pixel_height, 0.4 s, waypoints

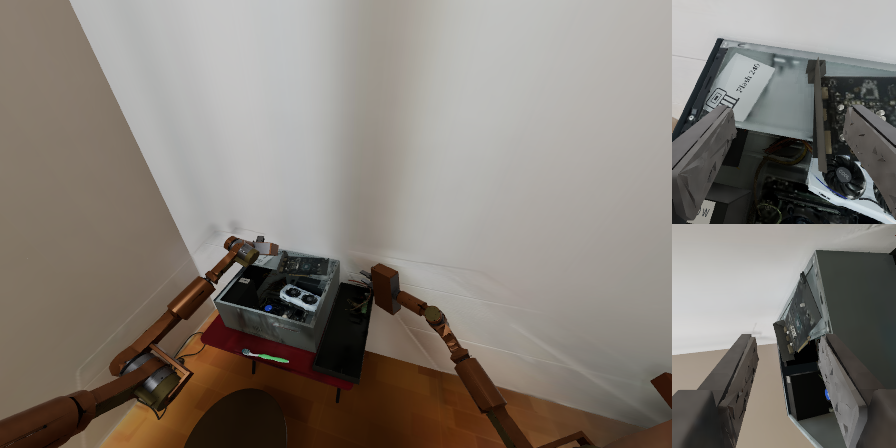R 107 646 603, -60 26 76, 16 96 -20, 27. L -301 630 736, 6 71 70, 100 -1 -8, 48. Base. Head 0 34. Camera 933, 0 56 83, 100 0 0

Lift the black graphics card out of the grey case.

R364277287499499499498 L265251302500499500498 B517489504
